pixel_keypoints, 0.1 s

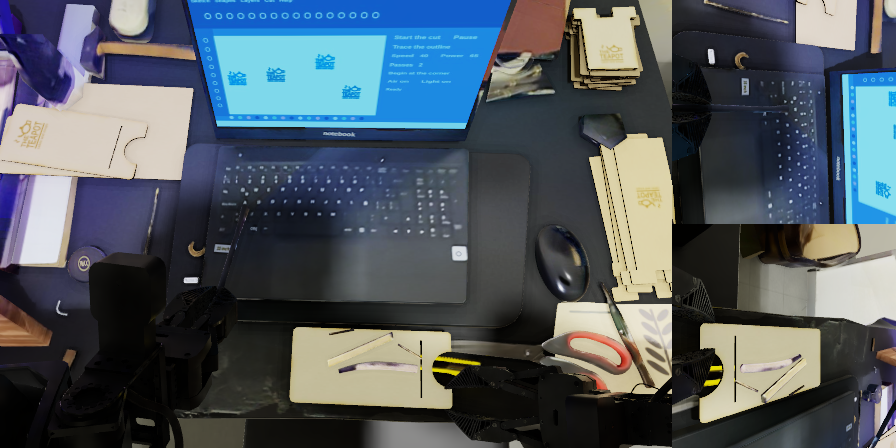R 150 224 639, -76 14 63, 4 -97 25, 25. L -142 85 592, 11 -32 94, 99 9 -9, 7. Camera 716, -6 -27 -96

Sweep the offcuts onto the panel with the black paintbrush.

R689776500596785500595738498 L315702549367608533350605532
